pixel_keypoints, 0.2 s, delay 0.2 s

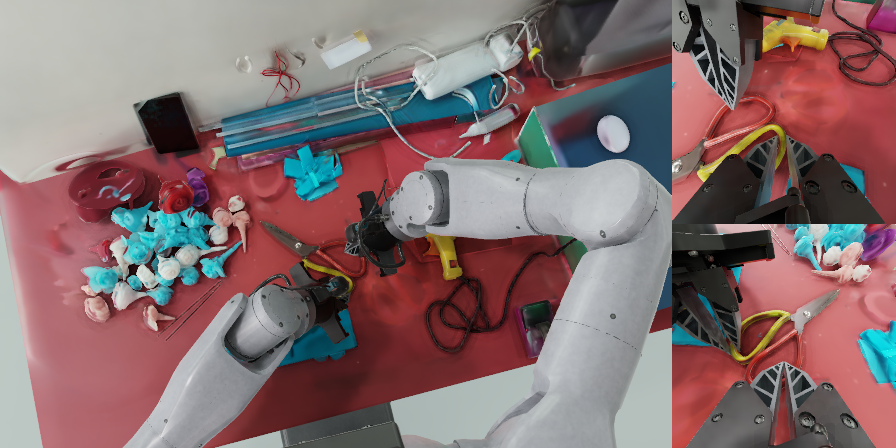R 23 44 1271, -52 33 79, -26 -94 22, 0. L 11 120 1270, 48 -11 87, 54 82 -19, 10. Camera 1274, 0 -23 -97

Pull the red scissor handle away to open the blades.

R546493515510535514507520514 L471626500509611501503596499
